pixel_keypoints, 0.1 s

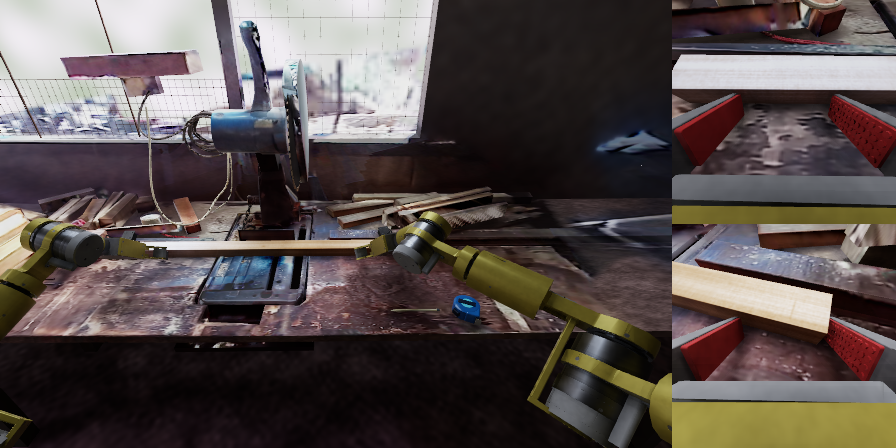R 110 83 934, -22 23 95, 95 -15 26, 82. L -529 91 914, -1 20 98, 100 -1 1, 83. Base. Camera 568, 0 -85 -52

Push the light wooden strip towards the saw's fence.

R551531501518547500552537502 L289539504 B500500500
